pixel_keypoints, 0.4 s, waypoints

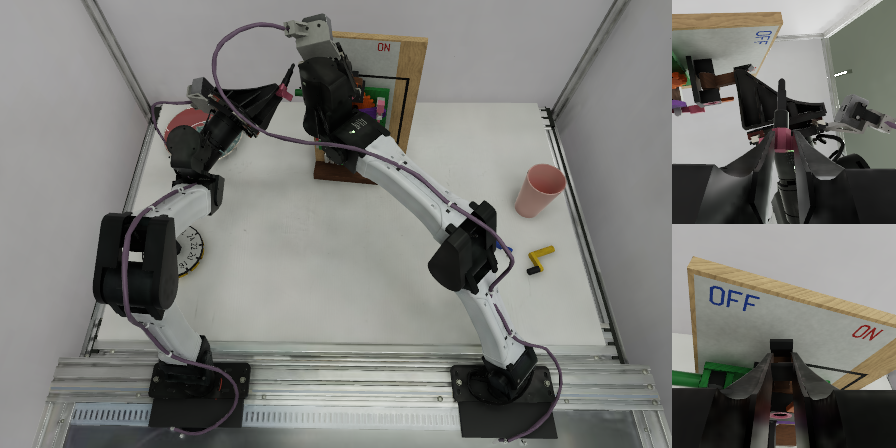R 12 -301 848, 13 -84 53, 94 -8 -35, 17. L -114 -241 821, 62 -79 5, -31 -31 -90, 16. Camera 962, -1 -50 -87

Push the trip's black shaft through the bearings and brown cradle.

R498333504501269501511266508 L398381499436301507441310490
